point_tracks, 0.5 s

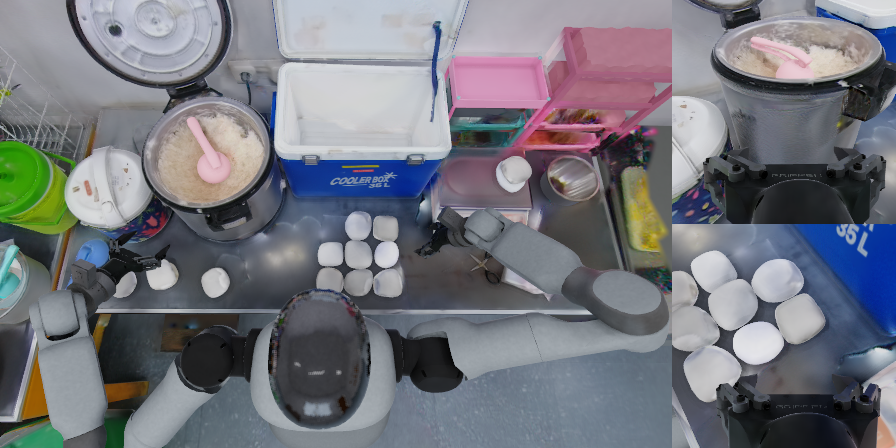R 269 50 1235, -33 13 94, 54 -78 30, 89. L -496 37 1064, 29 -53 80, 93 36 -9, 102. Camera 1308, 1 -33 -94
0: (443.7, 236.4, 1.123)
1: (413.0, 254.0, 1.219)
2: (429.6, 226.4, 1.251)
10: (121.3, 264.8, 0.969)
11: (173.2, 246.0, 1.059)
12: (133.5, 229.6, 1.070)

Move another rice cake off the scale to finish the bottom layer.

0: (491.6, 208.7, 1.101)
1: (454.3, 220.7, 1.205)
2: (479.3, 201.0, 1.229)
10: (121.3, 264.8, 0.969)
11: (173.2, 246.0, 1.059)
12: (133.5, 229.5, 1.070)
